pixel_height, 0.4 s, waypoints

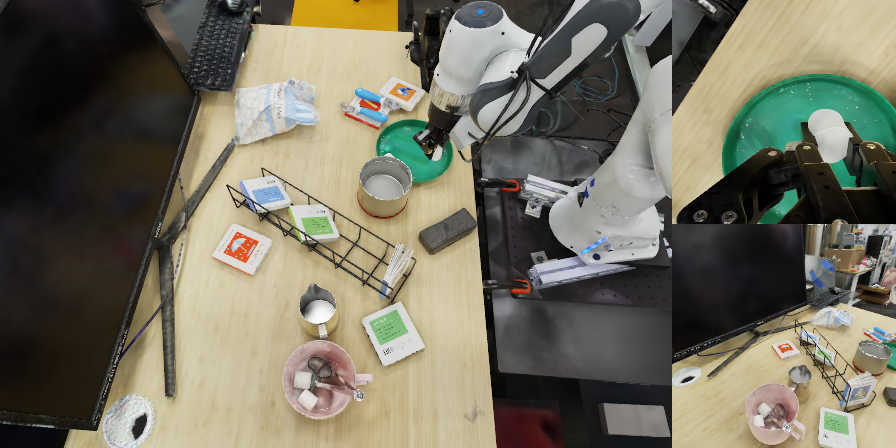R 221 777 589, 0 100 0, -83 0 -55, 23. Camera 854, 0 89 46, 100 0 0

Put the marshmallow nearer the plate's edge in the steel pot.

R435146108496474497499
